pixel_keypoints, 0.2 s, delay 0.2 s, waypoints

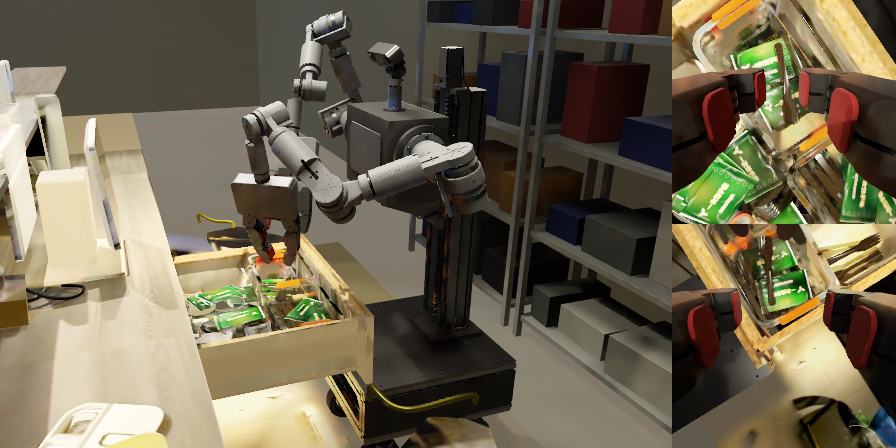R -166 9 1923, -9 99 -8, -97 -7 21, 106. L -167 101 1804, 11 77 63, 94 13 -31, 52. Base. Camera 676, 0 -94 -34

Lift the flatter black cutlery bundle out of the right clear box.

R451448500466506501430502499 L438528510456574511437570510 B500500500
